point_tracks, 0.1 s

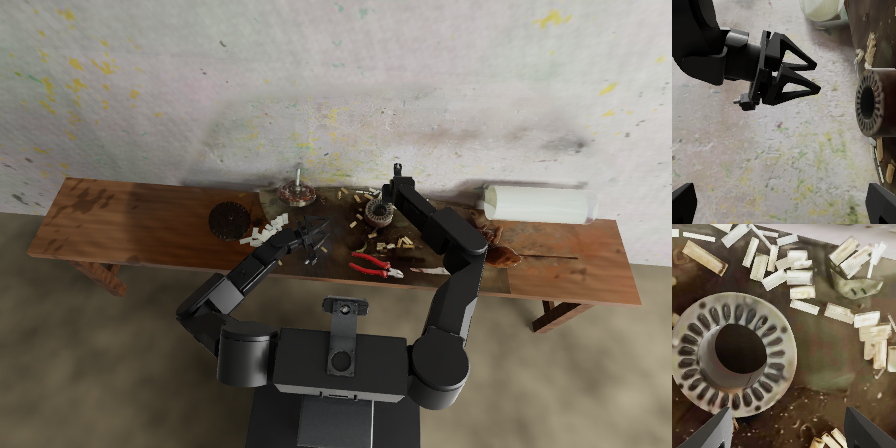R 210 -82 1432, 0 24 97, 100 1 0, 55. L -34 9 1323, 91 -36 22, -1 50 86, 84. Camera 1327, 1 -50 -87
0: (399.8, 190.4, 1.315)
1: (384.0, 200.9, 1.432)
2: (404.9, 201.2, 1.432)
10: (292.2, 240.2, 1.297)
11: (326.0, 234.3, 1.368)
12: (325.6, 218.7, 1.278)

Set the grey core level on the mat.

done
